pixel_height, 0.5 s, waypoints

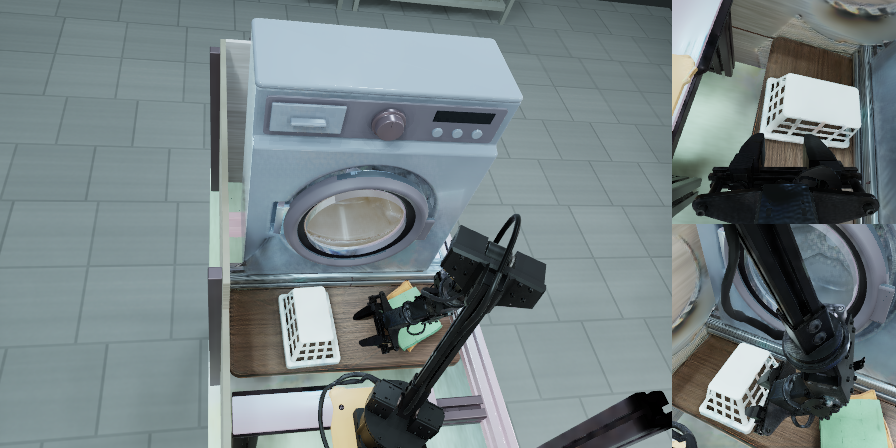R 195 810 401, -63 77 2, -26 -24 93, 33. Camera 915, 14 79 60, 98 -18 0

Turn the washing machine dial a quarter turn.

R363312147533467472510
